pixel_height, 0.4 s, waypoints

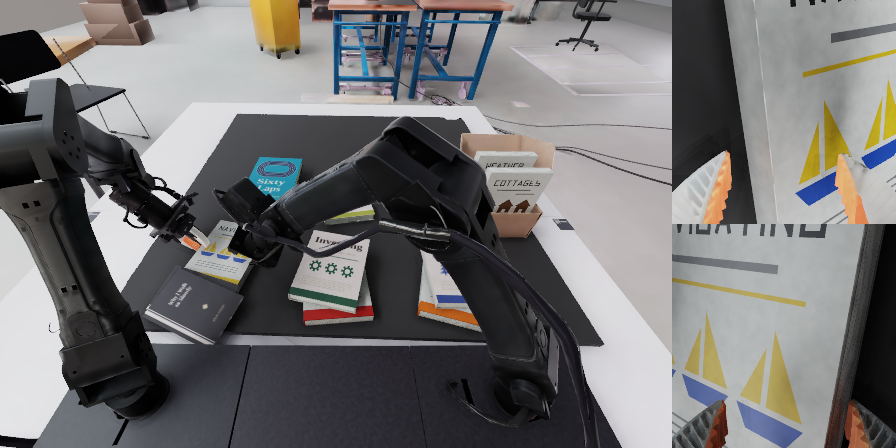R -199 504 415, -50 80 32, 83 55 -7, 46. L -323 508 454, 58 81 -4, 78 -57 -27, 41. Camera 539, 0 70 72, 100 0 0

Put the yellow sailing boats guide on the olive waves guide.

R250256032500500498501 L199244031500500500501
